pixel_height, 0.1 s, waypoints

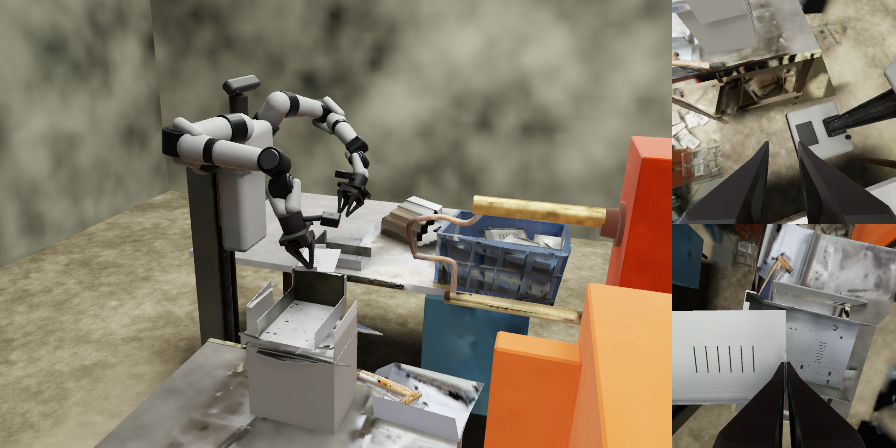R -63 567 1275, 33 94 -4, -13 0 -99, 2. L 25 615 1792, -40 73 -55, -81 0 58, 29. Camera 938, 0 34 94, 100 0 0

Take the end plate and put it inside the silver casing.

R297273371500514500498 L344212323500500500501
